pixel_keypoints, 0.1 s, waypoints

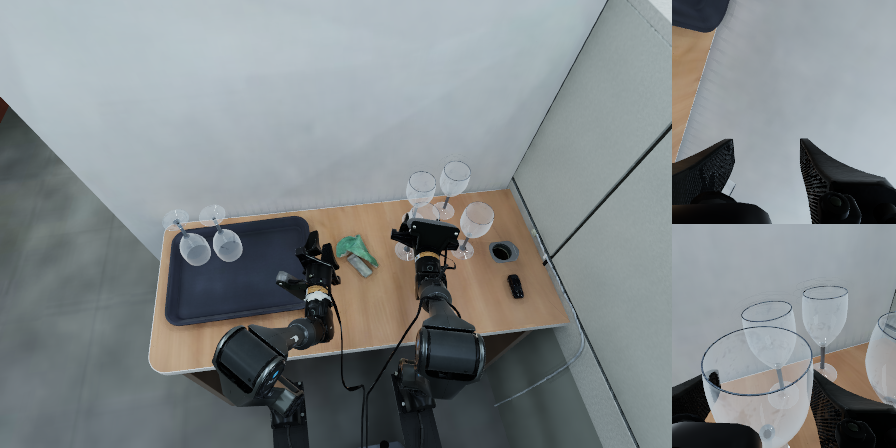R 221 -8 1030, 9 -64 76, 98 17 3, 75. L -39 44 985, 1 -81 58, -52 -50 -69, 55. Camera 1047, -3 -54 -84

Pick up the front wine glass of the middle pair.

R571526489545465461571480500 L482593500474515497493538502
